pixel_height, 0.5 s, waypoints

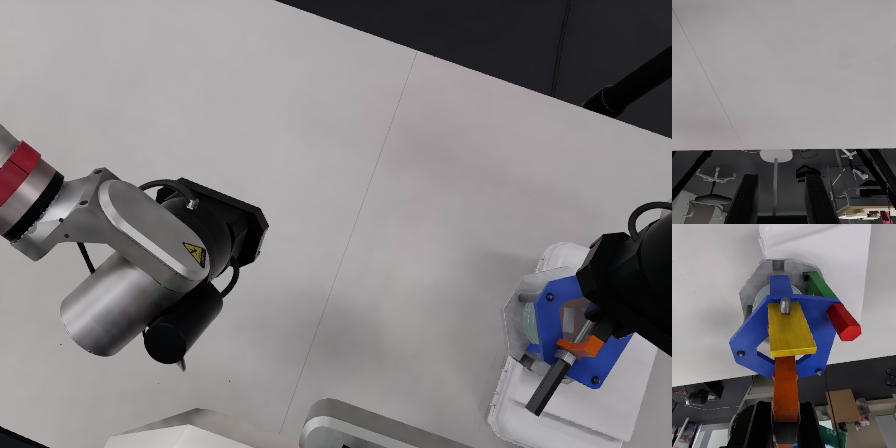R 252 729 26, -22 93 -29, 82 2 -57, 16. L -122 869 157, 18 89 43, -93 2 36, 30. Camera 1067, 0 99 16, 100 0 0

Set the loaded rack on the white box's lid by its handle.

R636340337498486499484 L227206198500500500501
